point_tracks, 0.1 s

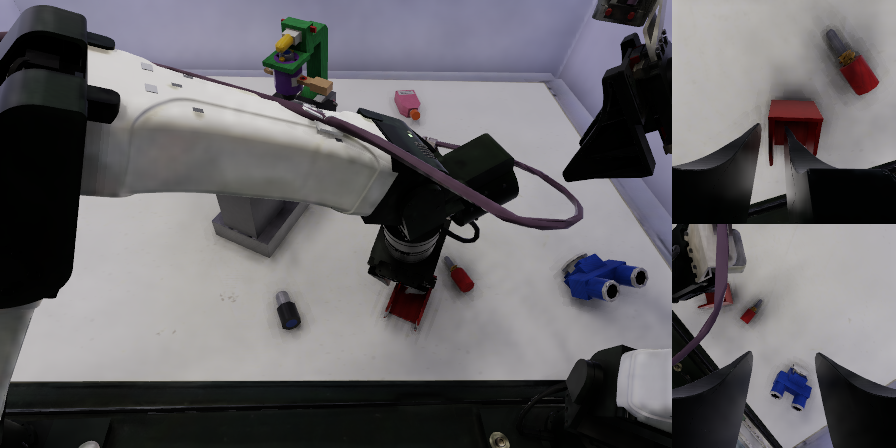R 272 -80 428, -60 14 79, 58 -60 55, 63. L 87 72 527, 16 26 95, 92 32 -24, 23. Camera 483, 3 -65 -76
0: (736.7, 110.6, 0.334)
1: (573.7, 171.0, 0.406)
2: (591.5, 133.7, 0.451)
10: (399.6, 262.9, 0.413)
11: (415.2, 282.9, 0.522)
12: (385.0, 271.8, 0.532)

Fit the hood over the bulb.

0: (736.8, 110.6, 0.334)
1: (573.8, 171.4, 0.405)
2: (591.7, 133.8, 0.451)
10: (398.9, 264.3, 0.414)
11: (414.6, 284.2, 0.523)
12: (384.1, 272.9, 0.533)
